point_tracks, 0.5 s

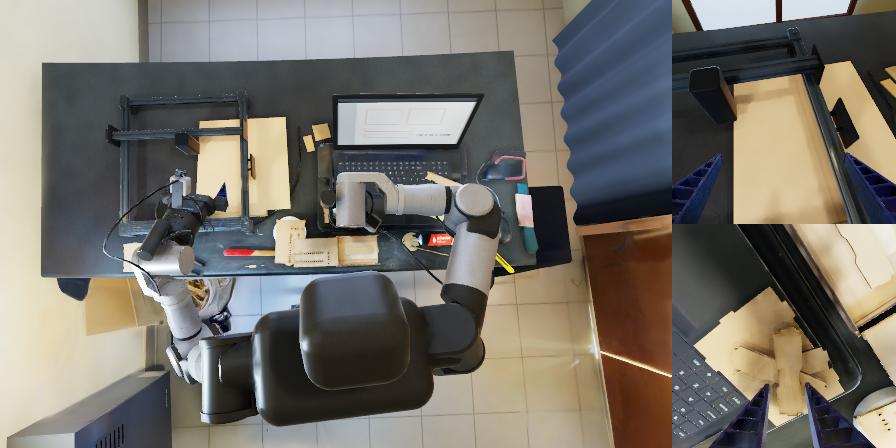R 18 -39 1173, 1 9 100, -55 83 -7, 31. L -359 -115 1081, 12 -74 67, 99 14 -2, 103. Camera 1234, 0 -9 -100
0: (342.3, 205.5, 1.054)
1: (346.7, 203.7, 1.175)
2: (337.3, 218.0, 1.171)
10: (188.8, 213.5, 1.001)
11: (227.2, 185.2, 1.080)
12: (183.0, 178.9, 1.083)

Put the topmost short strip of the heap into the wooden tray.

0: (341.7, 206.4, 1.063)
1: (346.0, 204.5, 1.185)
2: (336.8, 218.7, 1.181)
